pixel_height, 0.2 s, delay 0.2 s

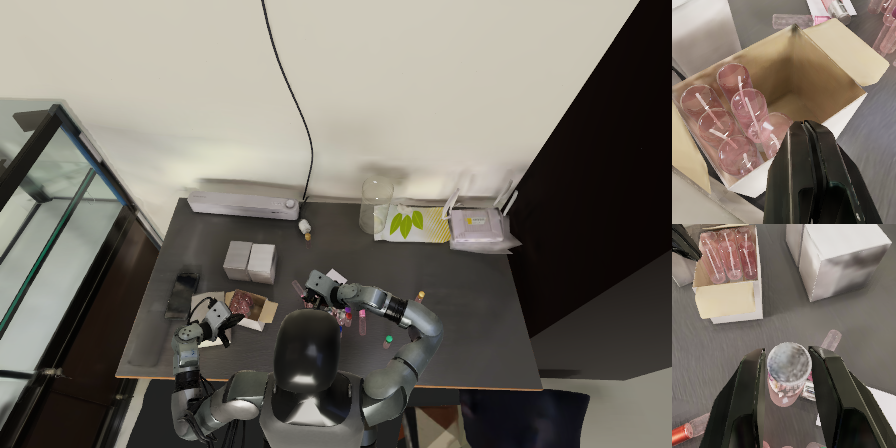R -69 934 398, -76 58 29, 37 1 93, 22. L -265 1012 358, 66 53 53, 62 1 -79, 0. Camera 1103, 1 83 56, 100 -1 0

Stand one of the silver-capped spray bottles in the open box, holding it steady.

R308291181501501501490 L241319086498499499500
